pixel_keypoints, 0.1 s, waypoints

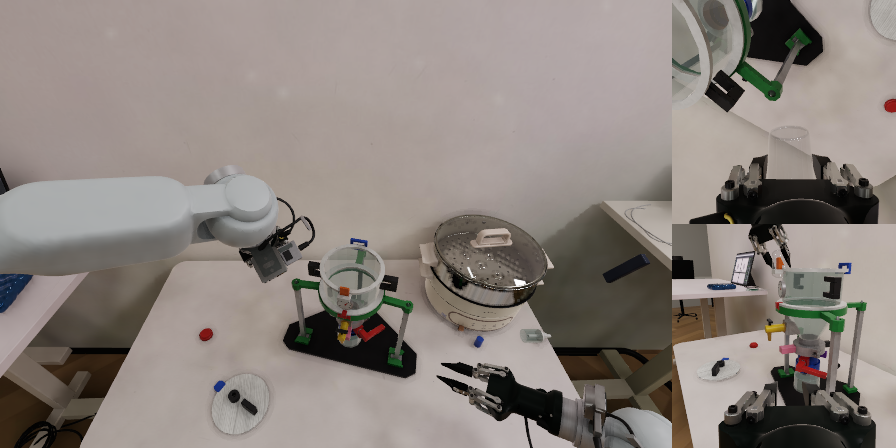R 216 295 629, -83 -11 55, 51 -56 65, 28. L -145 71 701, -7 29 95, -85 48 -21, 49. Camera 833, -1 -76 -65

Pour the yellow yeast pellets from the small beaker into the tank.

R676757500603738497611703503 L421544540422561540432553529
